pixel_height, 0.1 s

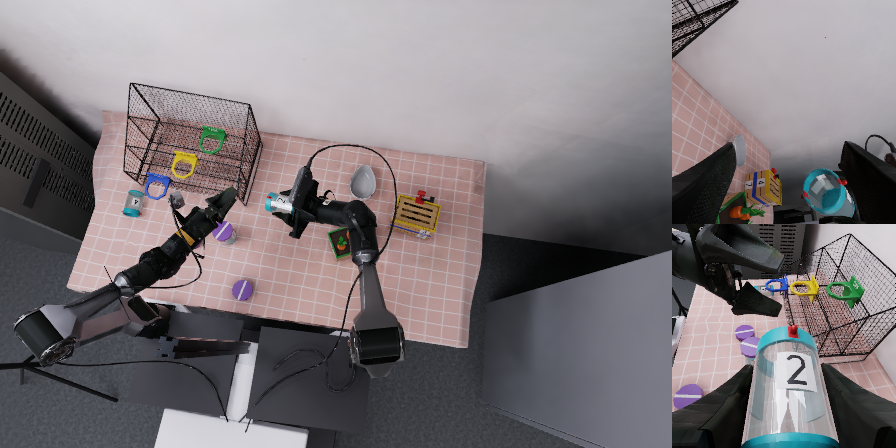R -125 909 328, -81 51 31, 31 -8 95, 48. L -254 923 354, 64 9 76, 30 -95 -13, 80. Camera 1212, 1 96 29, 100 -1 0

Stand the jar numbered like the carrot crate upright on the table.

R273197324507502510455 L234204301501508481501
